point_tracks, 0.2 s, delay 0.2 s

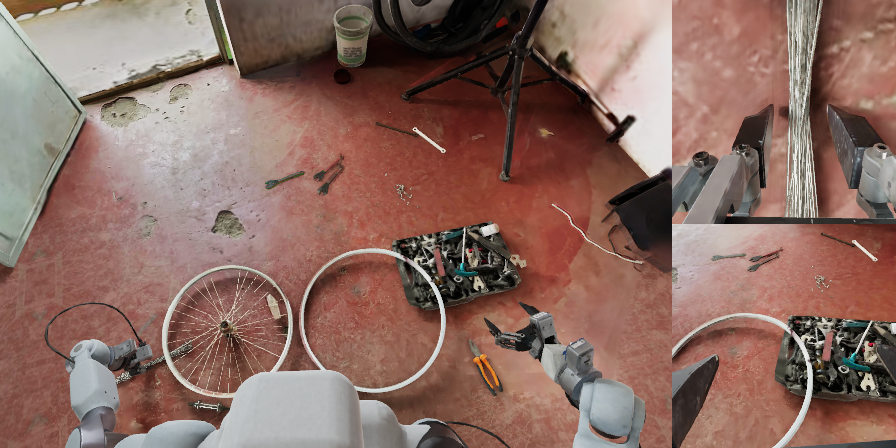R 411 214 972, -32 -41 85, 92 -34 18, 101. L -665 499 1405, 16 38 91, 45 79 -41, 34. Camera 1488, 0 -46 -89
0: (538.6, 343.0, 0.870)
1: (480.8, 319.8, 0.961)
2: (522.2, 301.3, 0.983)
10: (128.8, 361.2, 1.295)
11: (152.1, 370.6, 1.393)
12: (148.2, 356.3, 1.416)

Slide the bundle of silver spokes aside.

10: (128.9, 361.3, 1.294)
11: (151.0, 366.0, 1.399)
12: (149.6, 360.7, 1.408)
